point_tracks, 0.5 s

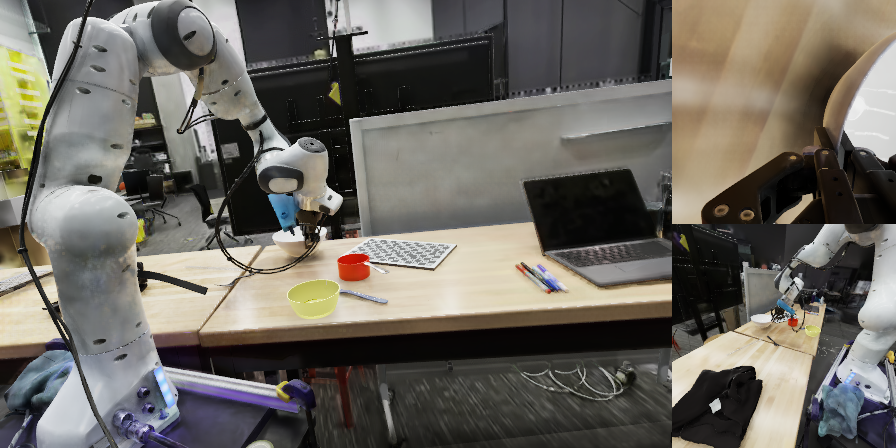R -86 59 1168, -8 73 68, -37 -65 66, 9. Camera 395, -12 -96 -25
0: (309.2, 213.9, 1.086)
1: (309.3, 246.9, 1.158)
2: (306.2, 240.4, 1.177)

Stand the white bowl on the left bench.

0: (306.5, 194.4, 1.073)
1: (305.9, 228.0, 1.147)
2: (303.7, 223.6, 1.160)
